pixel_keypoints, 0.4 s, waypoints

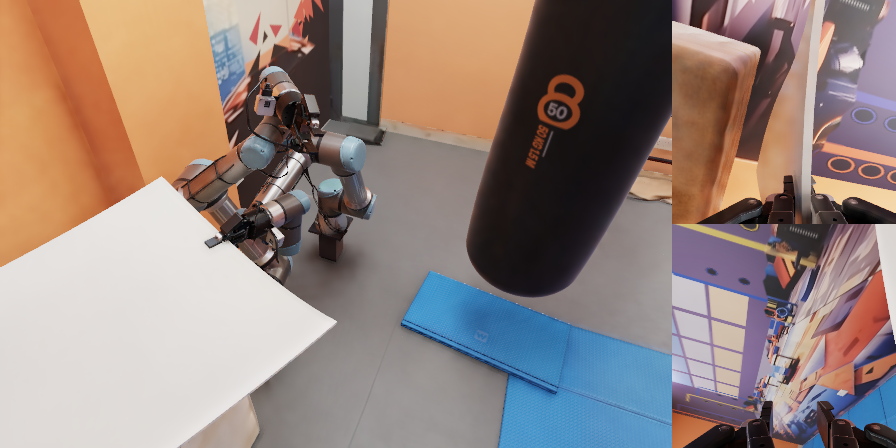R -46 -176 943, 38 65 -66, -27 76 59, 40. L -305 51 1073, -64 37 -67, 29 -69 -66, 10. Camera 1570, 0 -75 -67

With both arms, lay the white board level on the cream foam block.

R461338500481362502475394498 L405506517365527524365535518
